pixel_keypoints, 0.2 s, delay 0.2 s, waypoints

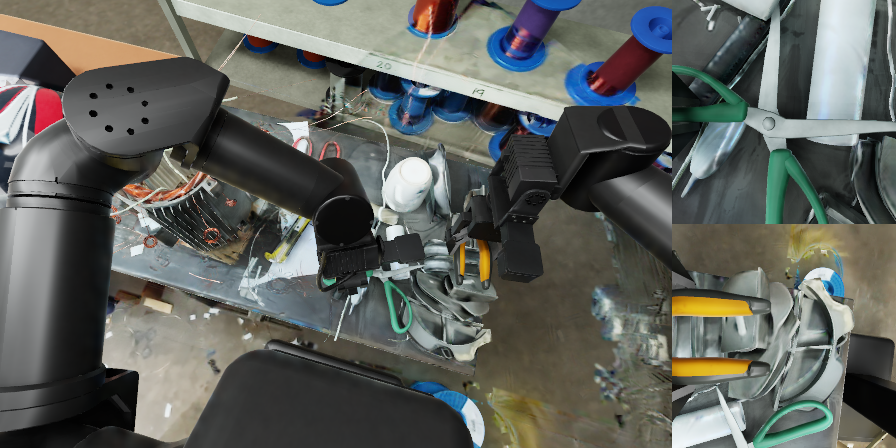R 248 47 631, -4 56 83, -99 -13 5, 68. L 24 113 719, 2 33 94, 20 92 -33, 12. Camera 751, 0 -33 -94

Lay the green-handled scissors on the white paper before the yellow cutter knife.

R663481500647542502622537499 L513561499513588502511574496
